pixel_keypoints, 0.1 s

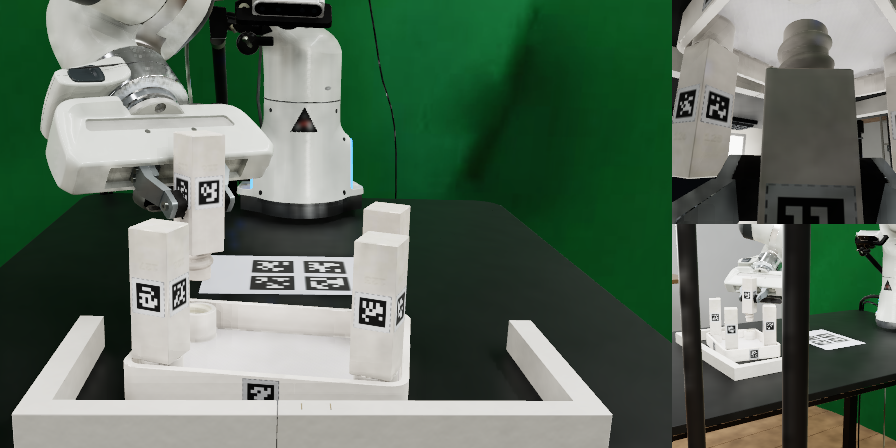R -118 -20 676, 51 70 -49, 76 -11 64, 31. Camera 276, 3 -97 -24

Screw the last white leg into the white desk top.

R306357505339496511382487500
